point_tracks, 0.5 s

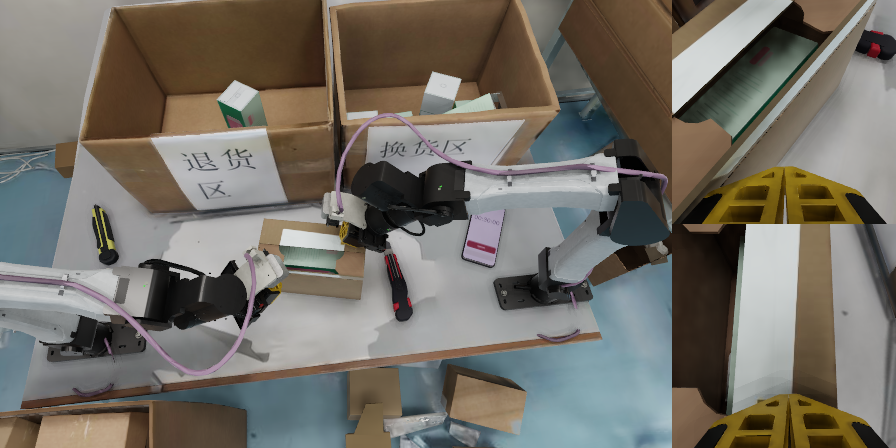R 19 20 782, -60 30 74, 7 -90 43, 0. L -113 112 736, 63 -8 77, 54 76 -36, 0. Camera 865, -2 -44 -90
0: (388.7, 214.8, 0.693)
1: (345.4, 239.2, 0.778)
2: (346.0, 229.8, 0.786)
10: (218.7, 300.2, 0.643)
11: (277.2, 289.6, 0.732)
12: (271.9, 280.8, 0.739)

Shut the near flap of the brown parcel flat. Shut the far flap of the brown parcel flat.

0: (388.5, 216.0, 0.698)
1: (346.9, 240.9, 0.784)
2: (347.5, 231.7, 0.792)
10: (218.1, 271.5, 0.637)
11: (276.1, 267.5, 0.728)
12: (271.0, 258.7, 0.736)
